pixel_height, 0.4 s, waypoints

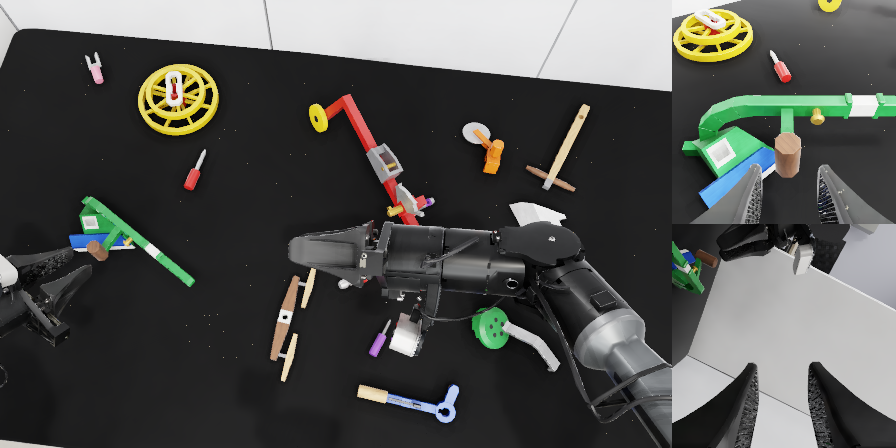R -27 563 192, -98 15 12, -19 -89 -41, 25. L -315 711 224, 54 50 68, 78 0 -62, 29. Camera 800, 0 93 36, 100 0 0

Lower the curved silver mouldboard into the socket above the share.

R331184215497548487511 L072265090500500500501
